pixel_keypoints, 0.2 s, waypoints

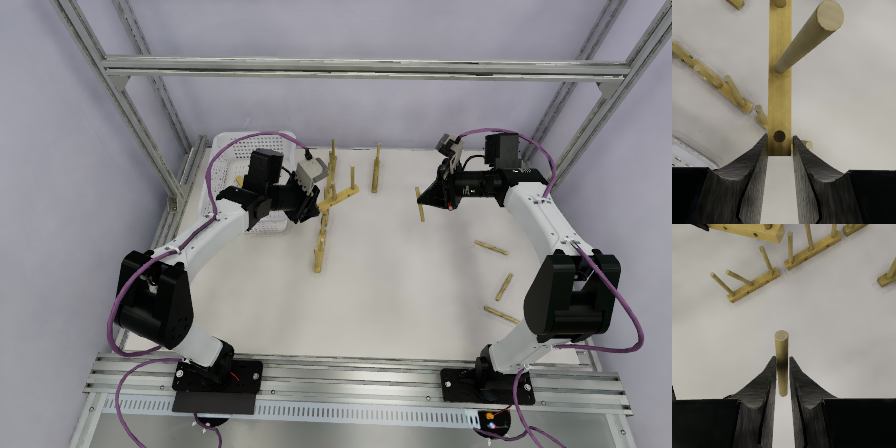R 204 -62 878, -83 -5 56, 49 -55 68, 8. L -52 -39 916, 71 -6 70, 53 70 -48, 18. Camera 928, -1 -56 -83

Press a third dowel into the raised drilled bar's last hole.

R625459476571451469573444464 L439479500481480505477473495
